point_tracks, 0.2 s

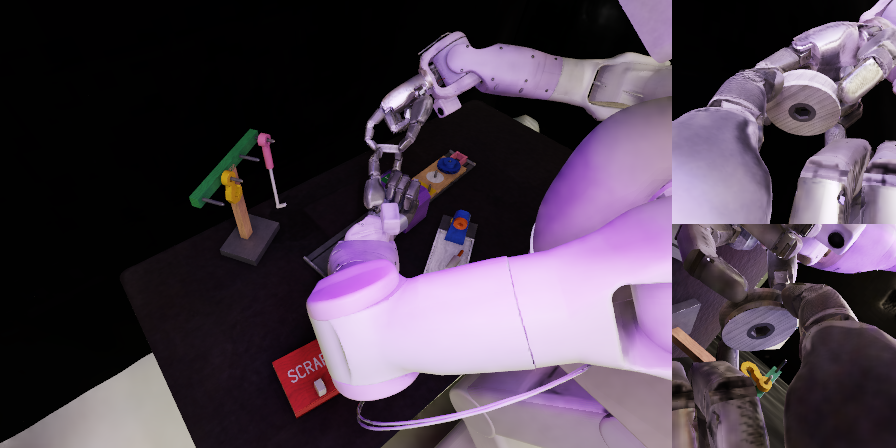R 112 -160 795, -16 99 1, 83 14 -54, 45, tips -60 -67 199, -56 -121 199, -28 -77 100, -9 -79 93, 10 -87 83. L 111 -143 783, 7 -98 -17, 76 -6 65, 45, tips -54 70 198, -53 126 199, -23 75 103, -3 77 97, 16 85 87. Camera 703, -1 -66 -75
0: (399.6, 89.5, 0.794)
1: (376.2, 146.3, 0.813)
2: (404.6, 147.3, 0.777)
3: (-0.060, -0.067, 0.199)
4: (-0.056, -0.121, 0.199)
5: (-0.028, -0.077, 0.100)
6: (-0.009, -0.079, 0.093)
7: (0.010, -0.087, 0.083)
10: (385.3, 212.0, 0.803)
11: (400.7, 154.7, 0.804)
12: (379.5, 152.9, 0.762)
13: (-0.054, 0.070, 0.198)
14: (-0.053, 0.126, 0.199)
15: (-0.023, 0.075, 0.103)
16: (-0.003, 0.077, 0.097)
17: (0.016, 0.085, 0.087)

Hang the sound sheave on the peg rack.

0: (399.5, 89.6, 0.795)
1: (385.7, 146.7, 0.801)
2: (394.4, 147.0, 0.790)
10: (385.3, 212.4, 0.802)
11: (393.7, 154.4, 0.789)
12: (387.2, 153.8, 0.776)
